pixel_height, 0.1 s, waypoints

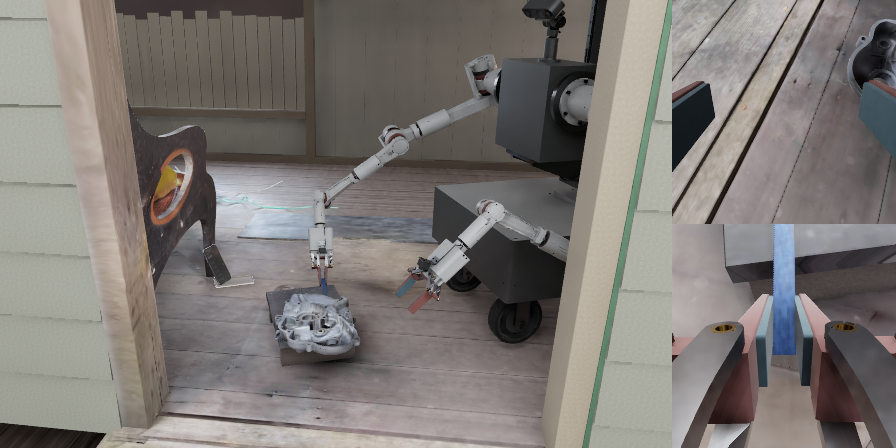R -45 906 1899, 6 78 -62, -99 0 -10, 11. L 164 687 1313, -70 68 -20, -27 0 96, 78. Base. Camera 1000, 0 34 94, 100 0 0

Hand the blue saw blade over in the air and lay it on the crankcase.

R323281096501500500492 L403304312500500500500 B500500500
